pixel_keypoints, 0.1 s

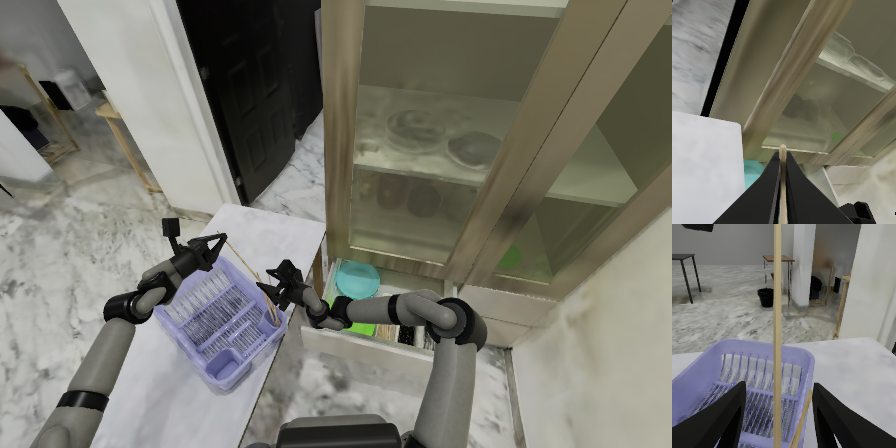R -195 150 839, -89 -28 36, 46 -65 61, 42. L -287 34 771, 56 -53 64, 76 2 -65, 3. Camera 986, 0 -67 -74

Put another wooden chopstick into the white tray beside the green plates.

R464605496419598490434568496 L345568506388524512385524506
